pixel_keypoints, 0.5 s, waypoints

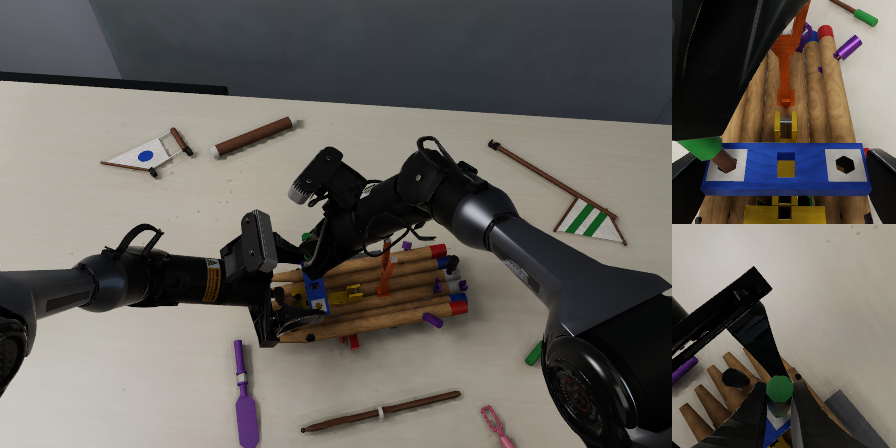R -31 25 696, -62 27 74, 49 -59 64, 12. L -39 84 712, 85 13 51, 21 81 -54, 83. Camera 734, 0 -55 -83

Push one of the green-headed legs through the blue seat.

R538499508475542513482528502 L387583500475623516467563485
